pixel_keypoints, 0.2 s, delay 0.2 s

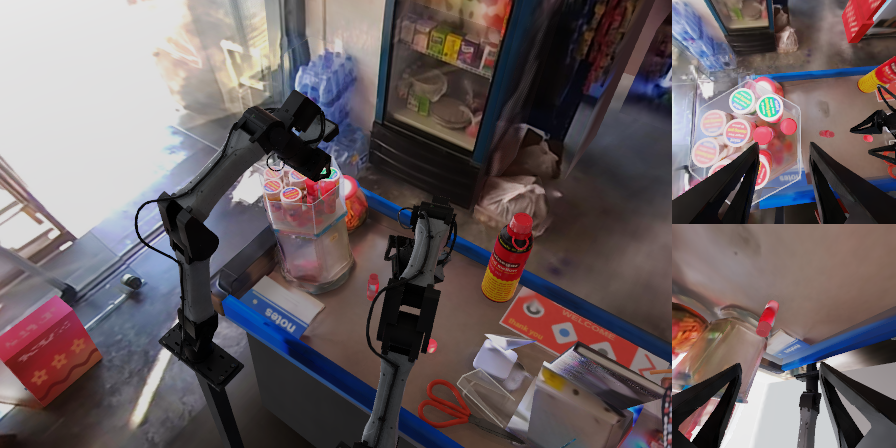R 128 117 1301, -43 48 76, -1 84 -54, 85. L -42 -129 1273, 39 23 89, 75 48 -46, 54. Camera 1198, 0 -68 -74

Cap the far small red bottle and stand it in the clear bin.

R595592401561578411584647433 L494437483530481475507452484
